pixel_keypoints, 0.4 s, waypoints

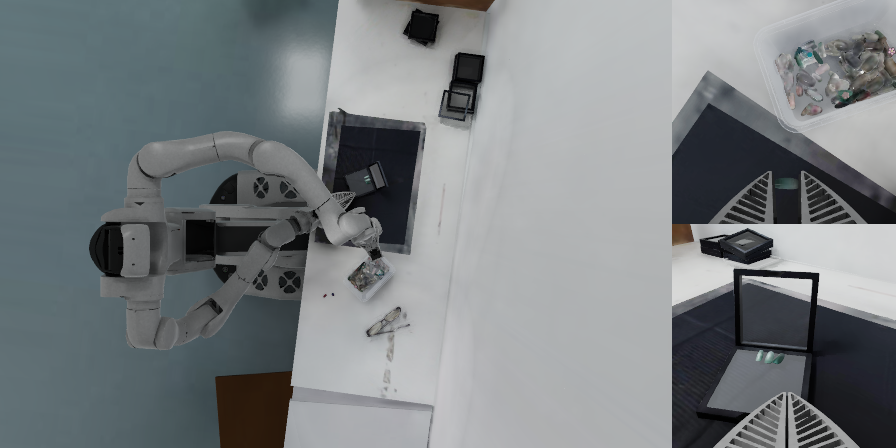R 52 -98 1977, 76 -43 49, 48 88 2, 0. L 113 46 1917, 14 12 98, -89 44 7, 18. Camera 2003, 0 3 -100

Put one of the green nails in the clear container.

R488479500513452500517463500 L528553504530562502538556502
